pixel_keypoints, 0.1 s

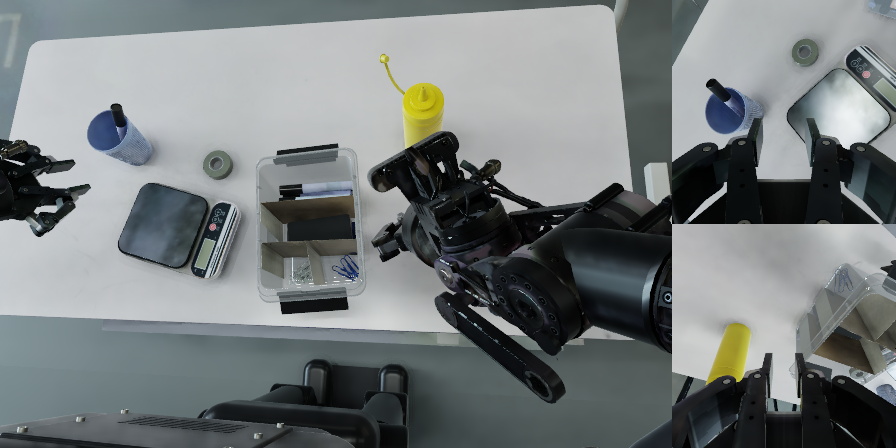R 100 -10 644, -5 -11 99, -87 49 1, 23. L -382 -67 725, 39 -23 89, 54 84 -1, 38. Camera 851, -16 -25 -95

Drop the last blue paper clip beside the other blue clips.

R619499484608464485575491487 L157454500251459500227404500
